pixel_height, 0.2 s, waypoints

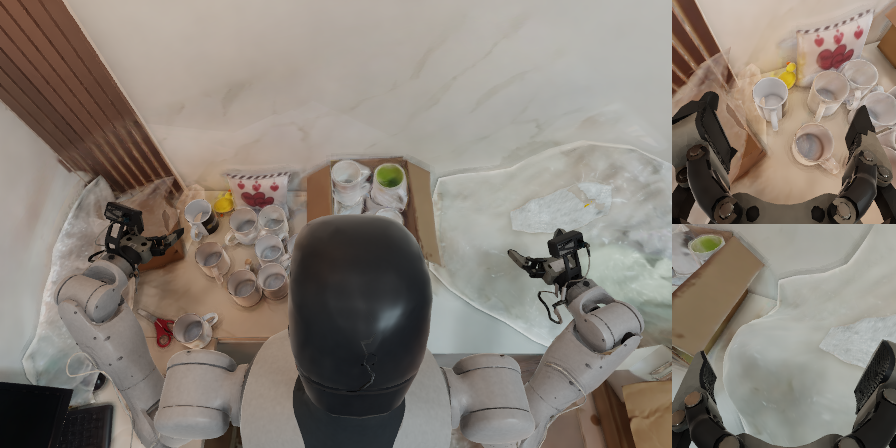R 453 937 398, -37 27 89, 92 0 39, 121. L -431 937 443, 31 40 86, 94 -3 -33, 98. Camera 1221, -1 90 43, 100 1 0

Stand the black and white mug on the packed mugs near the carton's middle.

L181212246476495507471
